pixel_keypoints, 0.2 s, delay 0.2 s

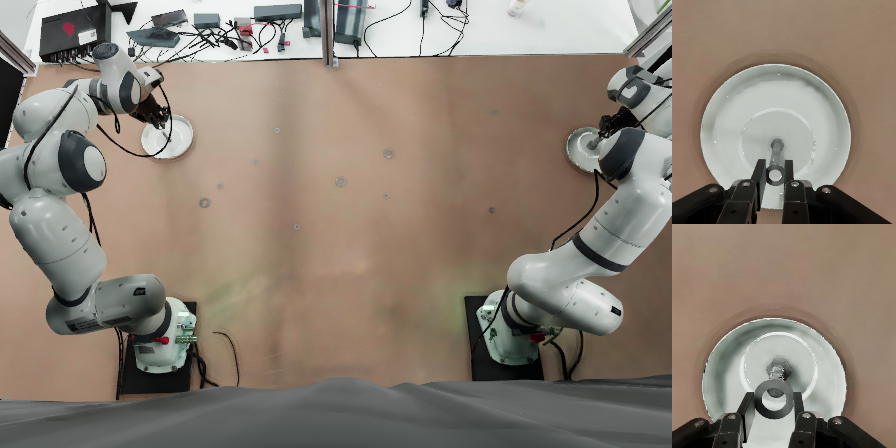R 920 -307 1378, 1 33 94, 100 -3 0, 36. L -606 -341 1398, 0 33 94, 100 -3 1, 18. Camera 1309, -1 -33 -95

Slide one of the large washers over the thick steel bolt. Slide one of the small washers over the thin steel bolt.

R792336508766366508771366508 L310325511328355510323355510
